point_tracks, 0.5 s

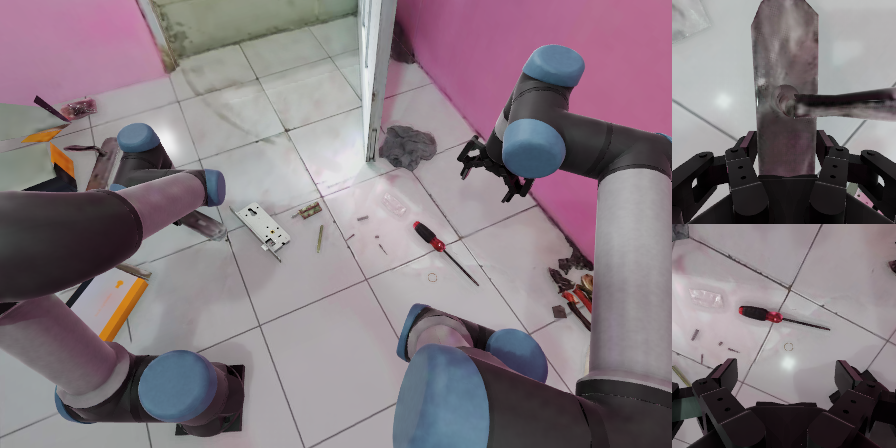R 309 -77 793, -2 52 85, 78 55 -32, 85. L -415 -30 1044, 0 52 85, 48 -75 46, 51. Camera 956, 0 -51 -86
0: (508.3, 146.8, 0.691)
1: (462.8, 174.0, 0.810)
2: (508.3, 200.0, 0.777)
10: (167.3, 186.2, 0.942)
11: (192.5, 203.4, 1.060)
12: (175.2, 222.5, 1.028)

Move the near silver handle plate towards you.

0: (508.3, 146.8, 0.691)
1: (462.7, 174.0, 0.810)
2: (508.3, 200.1, 0.777)
10: (181.0, 216.0, 0.892)
11: (201.4, 236.6, 1.001)
12: (192.6, 245.0, 0.989)
